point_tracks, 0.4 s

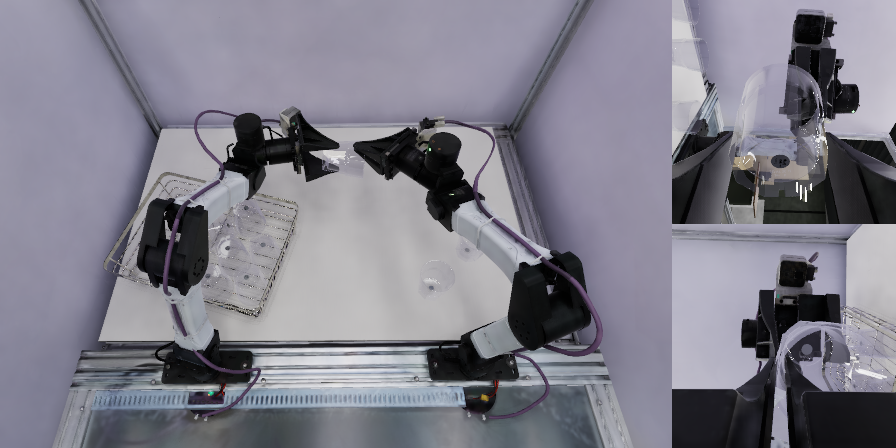R 53 -167 834, -71 -57 42, 8 52 85, 8. L -7 -152 869, 98 -15 11, 1 -55 -83, 68. Camera 960, -1 -51 -86
0: (404.8, 175.1, 0.784)
1: (360.8, 141.4, 0.823)
2: (361.1, 150.4, 0.846)
10: (279.1, 163.0, 0.856)
11: (332.9, 141.3, 0.833)
12: (332.9, 169.0, 0.906)

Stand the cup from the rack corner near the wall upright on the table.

0: (409.5, 172.9, 0.787)
1: (367.0, 139.9, 0.832)
2: (367.0, 146.6, 0.848)
10: (273.9, 160.9, 0.860)
11: (326.9, 134.6, 0.828)
12: (327.5, 168.0, 0.921)
